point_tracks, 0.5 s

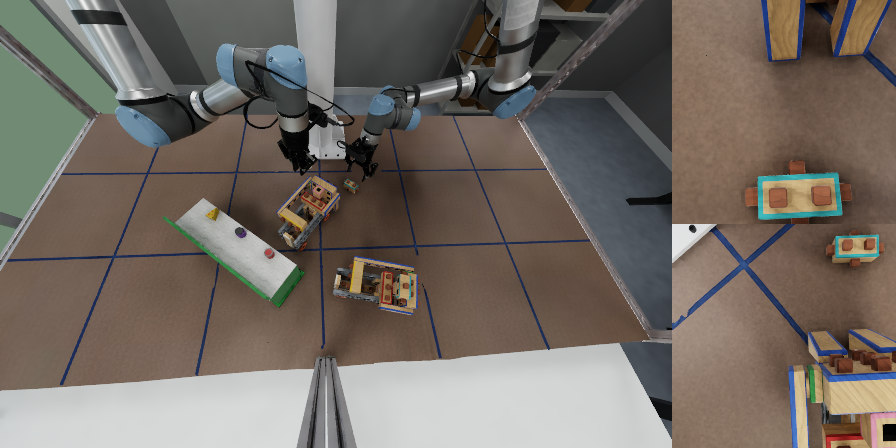R -121 -181 678, -8 44 89, 81 55 -21, 26. L 89 -217 921, -21 59 78, -78 -58 22, 78. Camera 809, 5 -42 -91
0: (296.0, 140.2, 0.571)
1: (294.2, 166.0, 0.683)
2: (304.9, 173.0, 0.674)
10: (364.4, 152.7, 0.828)
11: (347.2, 170.1, 0.932)
12: (364.7, 181.5, 0.910)

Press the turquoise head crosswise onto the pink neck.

0: (296.0, 140.2, 0.571)
1: (294.1, 166.0, 0.683)
2: (304.9, 173.0, 0.674)
10: (364.6, 152.3, 0.833)
11: (347.4, 169.7, 0.937)
12: (365.3, 180.8, 0.916)
